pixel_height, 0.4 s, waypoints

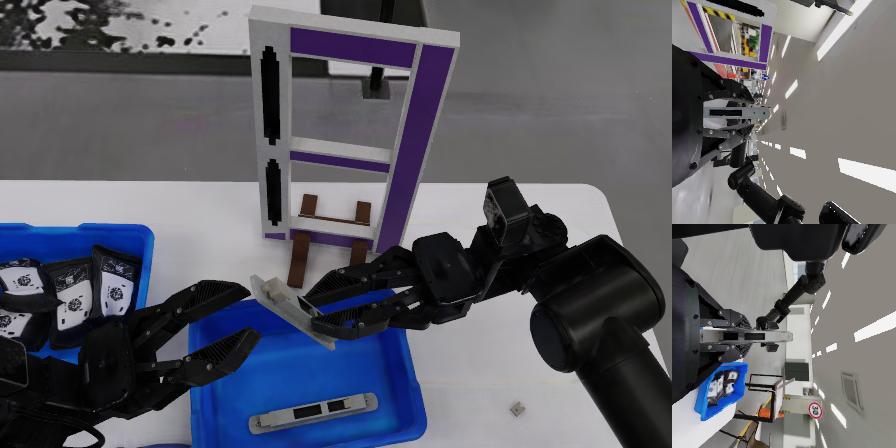R 20 563 272, -95 3 -30, -30 0 95, 20. L -55 525 248, 87 -42 27, 30 0 -95, 41. Camera 918, 5 83 56, 100 -6 0

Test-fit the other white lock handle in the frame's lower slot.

R320311355500500500480 L261304402500500500499
